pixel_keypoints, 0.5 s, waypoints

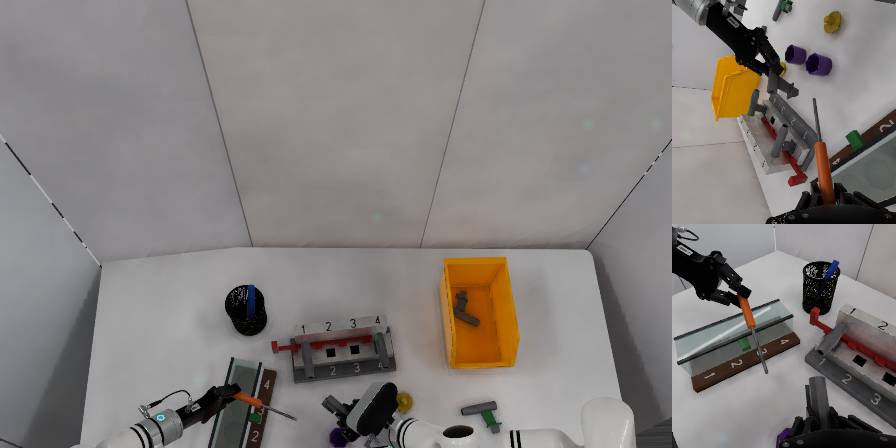R 17 368 1227, -52 7 85, 60 -67 42, 18. L -203 330 1226, 62 -18 76, -43 73 53, 15. Camera 1359, 0 -48 -88

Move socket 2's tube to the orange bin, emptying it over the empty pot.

R537806525493804514496790509 L347791500395757497399747503
